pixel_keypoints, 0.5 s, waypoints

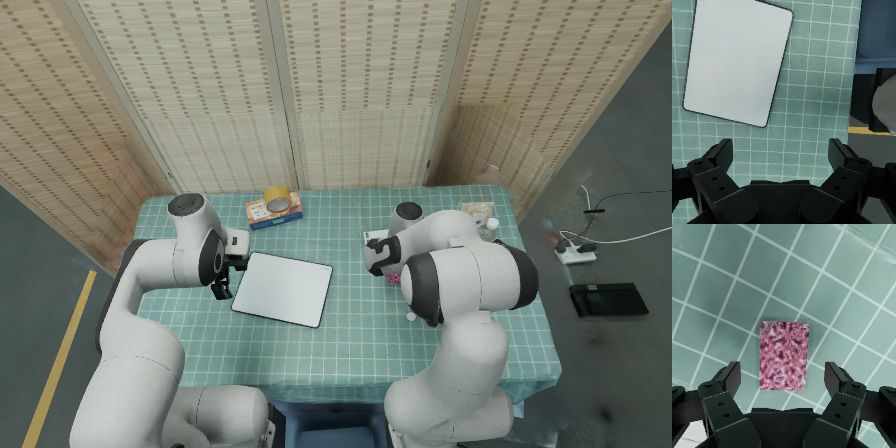R 196 139 1313, 2 53 85, -90 37 -22, 73. L -274 145 1030, 4 56 83, 3 83 -56, 85. Camera 1251, -3 -53 -85

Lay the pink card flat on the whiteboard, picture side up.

R560546532567563528546577532
